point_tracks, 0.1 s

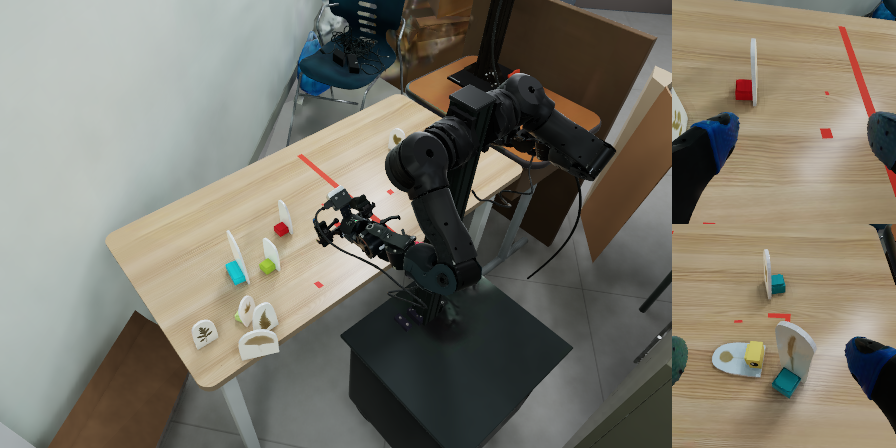R 379 -269 1400, -61 -22 76, 74 -50 45, 95. L -15 -31 1189, -50 -33 80, 80 -54 28, 81. Camera 1048, 0 -68 -74
0: (501.5, 135.6, 1.309)
1: (453.2, 140.4, 1.374)
2: (477.5, 124.2, 1.426)
10: (355.8, 228.2, 1.094)
11: (345.9, 201.1, 1.203)
12: (313.6, 222.6, 1.175)

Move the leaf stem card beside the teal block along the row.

0: (506.1, 134.9, 1.310)
1: (458.4, 138.6, 1.381)
2: (484.5, 124.0, 1.429)
10: (350.8, 232.3, 1.093)
11: (329.1, 211.6, 1.199)
12: (306.5, 237.0, 1.164)
